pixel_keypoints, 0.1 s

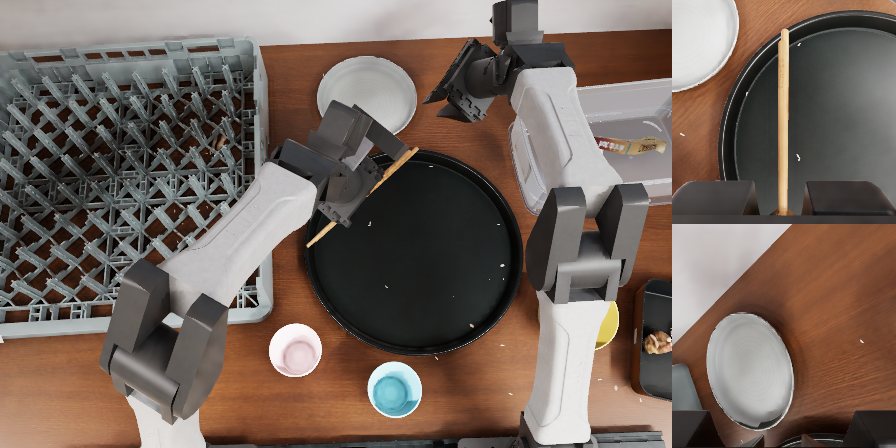R 164 -194 923, -34 -14 93, 76 55 35, 30. L 12 -19 872, 35 3 94, 71 64 -29, 5. Camera 902, -2 -36 -93

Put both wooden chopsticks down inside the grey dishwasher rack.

R643326505594323508613350504 L453469436489481448478470446
